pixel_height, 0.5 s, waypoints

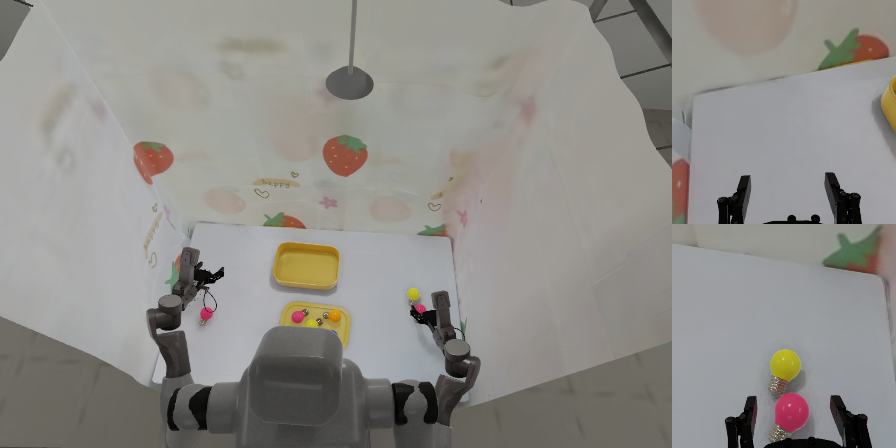R 328 1235 421, -13 62 77, 98 0 17, 70. L -399 1202 542, 19 59 79, 97 2 -25, 70. Camera 1322, 2 86 52, 100 -2 0

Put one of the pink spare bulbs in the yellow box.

R426313073499502500500
